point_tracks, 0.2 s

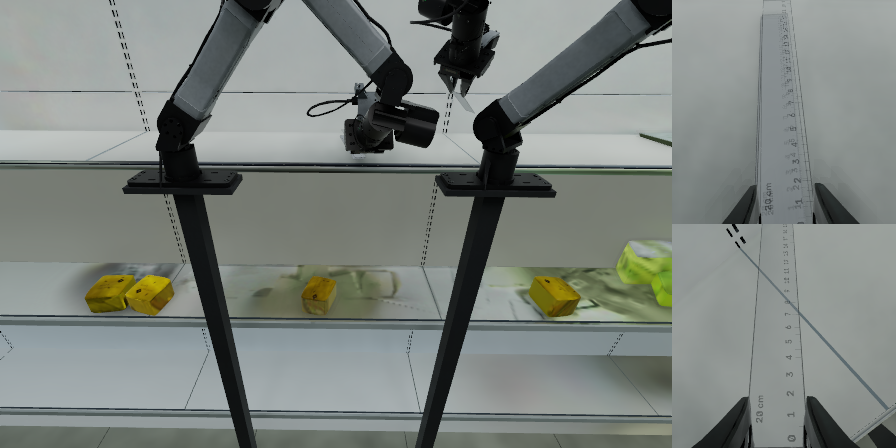R 278 -306 739, 22 40 89, 78 48 -41, 27. L 58 -184 771, -13 4 99, 99 -5 14, 27. Camera 255, 0 -87 -50
0: (465.9, 41.2, 0.633)
1: (449.4, 85.6, 0.749)
2: (468.7, 92.0, 0.730)
10: (373.4, 129.3, 0.652)
11: (370.4, 145.8, 0.774)
12: (351.1, 146.0, 0.768)

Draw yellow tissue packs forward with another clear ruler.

0: (465.9, 41.1, 0.633)
1: (451.5, 86.3, 0.747)
2: (466.5, 91.2, 0.732)
10: (372.0, 133.6, 0.657)
11: (366.9, 149.4, 0.778)
12: (352.3, 149.8, 0.773)
